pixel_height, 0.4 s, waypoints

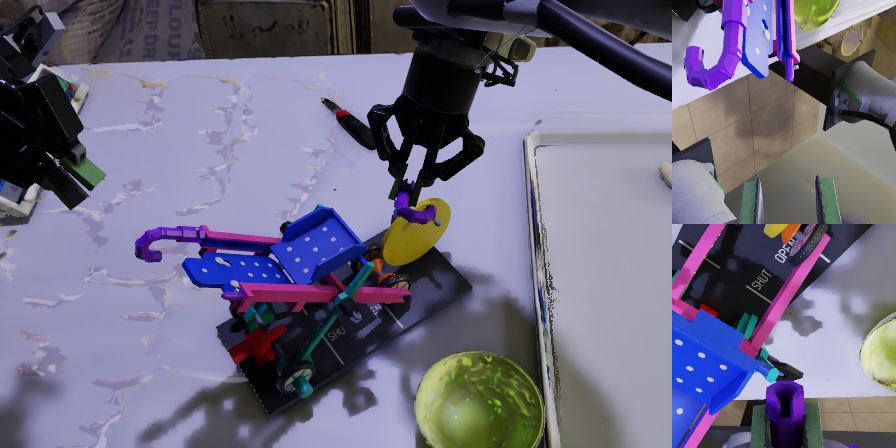R 27 598 526, -31 90 -31, 92 20 -33, 18. L -291 465 442, 62 69 -37, 75 -66 1, 30. Camera 846, -7 78 63, 100 9 0

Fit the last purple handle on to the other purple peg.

R331222282481530501482 L075176389498500500499
